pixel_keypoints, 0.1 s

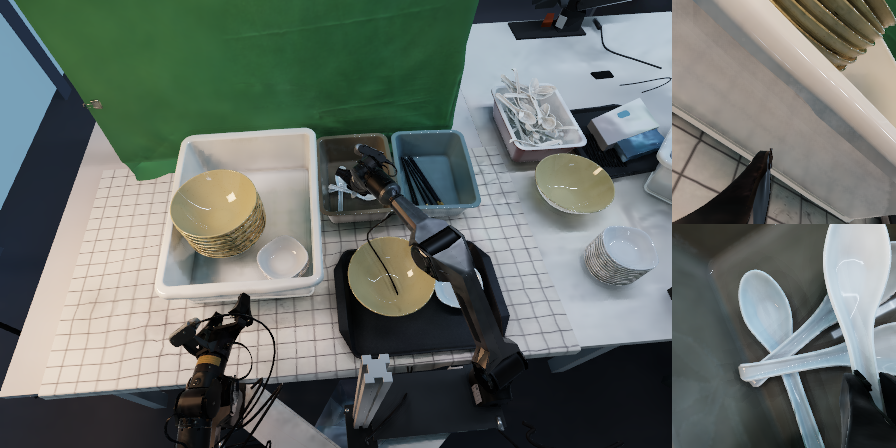R 64 -110 1147, -5 7 100, 90 43 1, 13. L -243 193 892, 6 -64 77, 72 -51 -48, 100. Camera 990, -2 -54 -84

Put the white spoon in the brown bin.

R526439521518448519524453519 L379696500
